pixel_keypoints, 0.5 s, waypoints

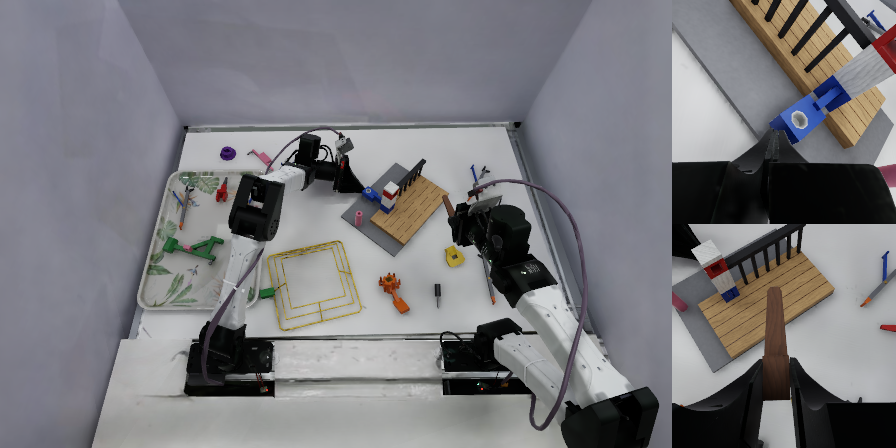R 283 -14 886, -23 -58 78, 97 -22 12, 20. L 76 -111 1126, 98 11 15, 7 51 -86, 0. Camera 959, 0 -50 -87

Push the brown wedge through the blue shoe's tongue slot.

R646539500615493501622489499 L487433490
